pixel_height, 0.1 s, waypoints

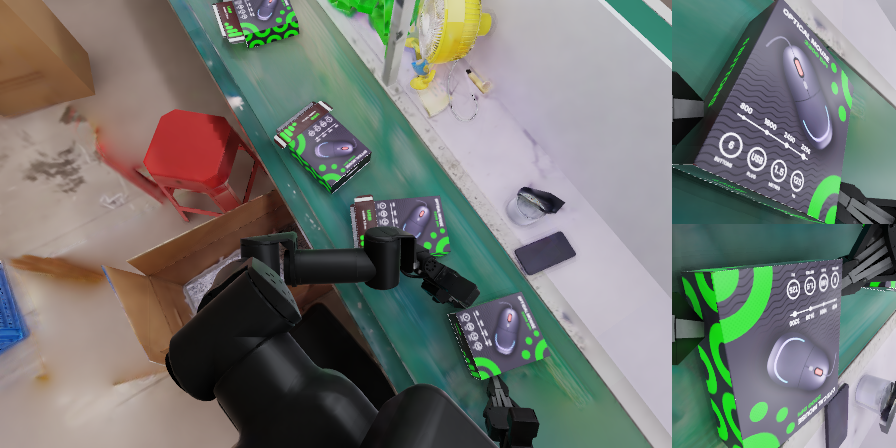R 378 887 -117, 11 63 76, 99 -17 0, 0. L 317 887 70, 64 64 -41, -64 16 -75, 0. Camera 920, 0 95 30, 100 0 0

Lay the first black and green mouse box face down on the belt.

R508402049506491497500 L470325048498501498500
